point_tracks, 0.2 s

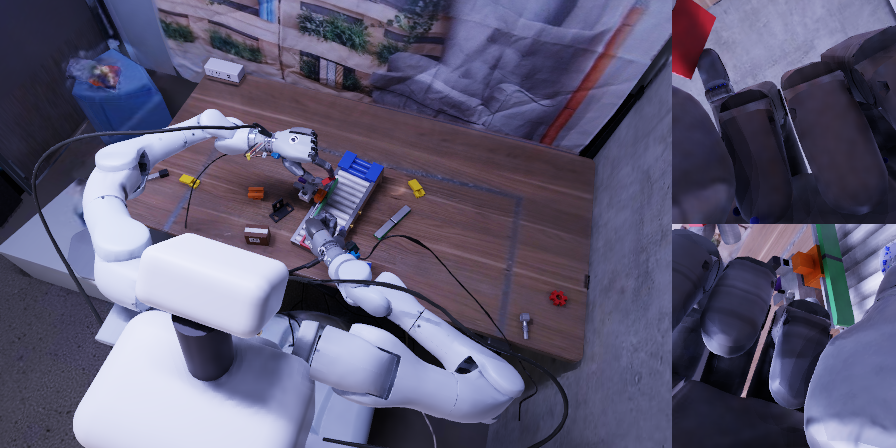R -9 -4 1240, 41 -54 74, 89 43 -18, 48, tips -55 -135 241, -50 -193 241, -19 -135 144, 4 -133 146, 21 -137 140. L -26 -124 1228, 63 38 68, 77 -39 -50, 21, tips -79 151 215, -79 182 216, -35 142 113, -14 142 110, 7 145 107. Camera 1221, 0 -51 -86
0: (313.2, 248.0, 1.152)
1: (321.7, 217.3, 1.246)
2: (343.7, 228.0, 1.234)
3: (-0.055, -0.135, 0.241)
4: (-0.050, -0.193, 0.241)
5: (-0.019, -0.135, 0.144)
6: (0.004, -0.133, 0.146)
7: (0.021, -0.137, 0.140)
10: (296.0, 157.4, 1.146)
11: (332.2, 175.1, 1.218)
12: (320.7, 181.7, 1.238)
13: (-0.079, 0.151, 0.215)
14: (-0.079, 0.182, 0.216)
15: (-0.035, 0.142, 0.113)
16: (-0.014, 0.142, 0.110)
17: (0.007, 0.145, 0.107)

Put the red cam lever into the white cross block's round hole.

0: (314.5, 245.7, 1.146)
1: (321.5, 216.5, 1.244)
2: (344.0, 227.7, 1.234)
4: (-0.050, -0.192, 0.241)
10: (296.1, 157.5, 1.146)
11: (329.4, 177.0, 1.223)
12: (323.7, 180.2, 1.233)
15: (-0.035, 0.142, 0.114)
